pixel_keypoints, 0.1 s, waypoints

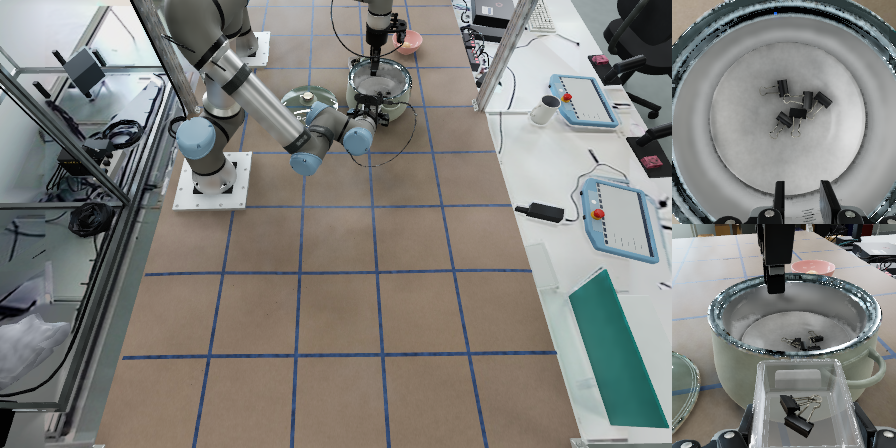R 121 -392 1205, 20 -54 82, 98 19 -11, 64. L 138 -568 1274, 1 49 87, -5 87 -48, 28. Camera 1015, 0 -48 -88

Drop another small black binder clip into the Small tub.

R530348501529331499540334502 L541234516538285515538273515
